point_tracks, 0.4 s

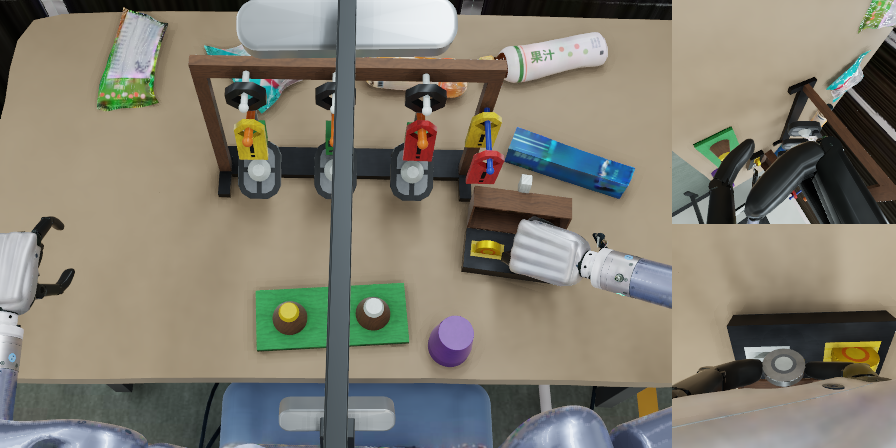R 304 50 1293, 5 16 99, -98 -16 8, 32, tips -11 92 131, -25 113 151, -27 73 96, -43 81 86, -57 79 69. L -384 38 1174, 64 -23 74, -15 -97 -18, 56, tips 24 79 133, 44 124 147, 37 72 86, 53 78 76, 67 77 62. Camera 1278, 0 -38 -93
0: (547.9, 246.5, 1.174)
1: (549.5, 259.3, 1.291)
2: (515.6, 253.6, 1.295)
3: (-0.011, 0.092, 0.131)
4: (-0.025, 0.113, 0.151)
5: (-0.027, 0.073, 0.096)
6: (-0.043, 0.081, 0.086)
7: (-0.057, 0.079, 0.069)
10: (-18.1, 275.1, 1.086)
11: (57.3, 225.0, 1.167)
12: (68.4, 277.3, 1.181)
13: (0.024, 0.079, 0.133)
14: (0.044, 0.124, 0.147)
15: (0.037, 0.072, 0.086)
16: (0.053, 0.078, 0.076)
17: (0.067, 0.077, 0.062)

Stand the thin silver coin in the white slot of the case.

0: (553.3, 248.8, 1.175)
1: (550.6, 254.5, 1.293)
2: (526.7, 251.1, 1.296)
10: (-18.0, 275.3, 1.086)
11: (57.3, 224.6, 1.167)
12: (68.7, 277.8, 1.181)
